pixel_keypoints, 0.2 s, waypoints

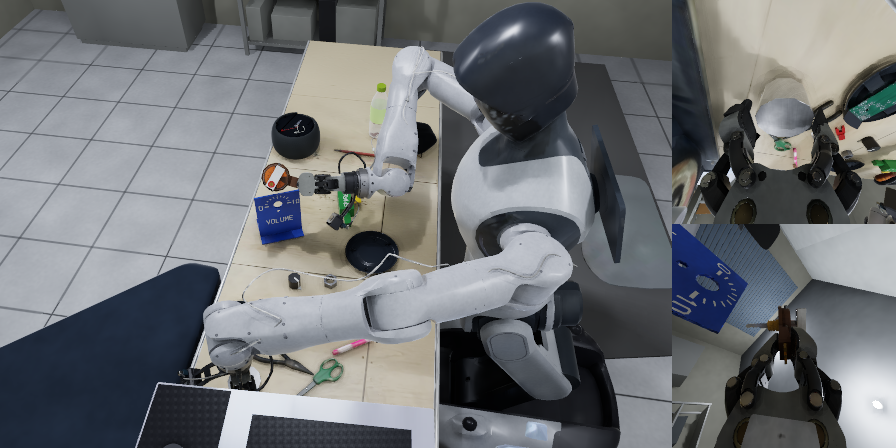R -92 -100 1257, -99 4 -16, 17 12 -98, 15. L -203 352 1093, -2 62 78, -30 -75 59, 77. Camera 1122, 1 -65 -76

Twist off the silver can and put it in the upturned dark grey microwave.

R510439501463441496465442508 L402705507407720495412756517
